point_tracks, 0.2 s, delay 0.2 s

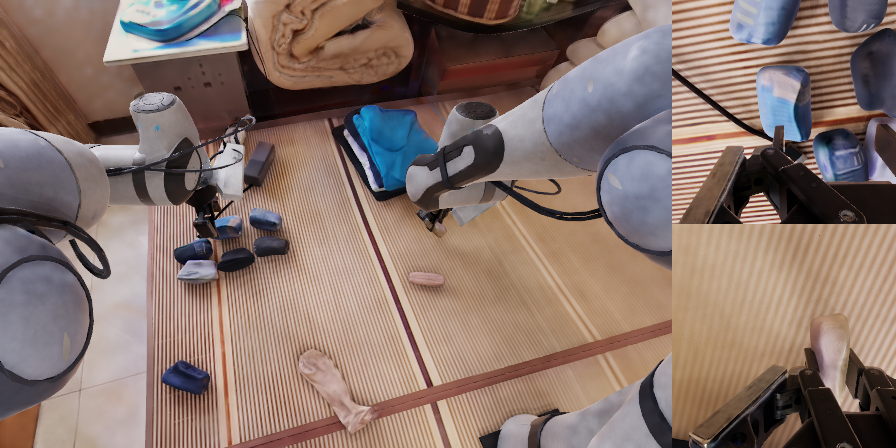R 246 -1 900, 2 57 82, -82 48 -32, 25. L -283 -3 849, 1 55 84, 12 83 -54, 71. Camera 794, 0 -56 -83
0: (445.5, 192.8, 0.802)
1: (440.9, 219.4, 0.907)
2: (427.6, 228.0, 0.893)
10: (199.5, 191.2, 0.748)
11: (214.8, 239.5, 0.824)
12: (217.0, 207.3, 0.873)

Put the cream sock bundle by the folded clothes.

0: (444.1, 199.5, 0.822)
1: (435.4, 226.7, 0.924)
2: (429.8, 230.6, 0.917)
10: (201.1, 185.7, 0.771)
11: (215.2, 234.0, 0.844)
12: (217.3, 203.2, 0.896)
